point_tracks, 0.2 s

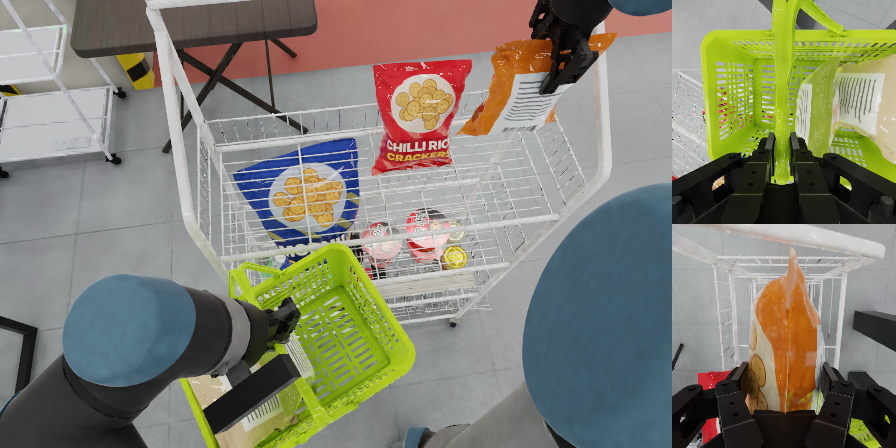R 311 -235 655, -2 43 90, 15 90 -42, 58. L -81 151 565, 23 28 93, -80 59 2, 11. Camera 1651, 1 -42 -91
0: (583.1, -1.4, 0.546)
1: (531.8, 50.8, 0.671)
2: (549.6, 89.1, 0.639)
10: (232.3, 335.8, 0.453)
11: (264.7, 346.3, 0.565)
12: (283.6, 332.5, 0.564)

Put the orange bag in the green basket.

0: (558.2, 9.1, 0.537)
1: (511.2, 60.3, 0.662)
2: (523.2, 99.8, 0.629)
10: (232.4, 335.7, 0.453)
11: (267.9, 343.9, 0.565)
12: (280.2, 334.9, 0.565)
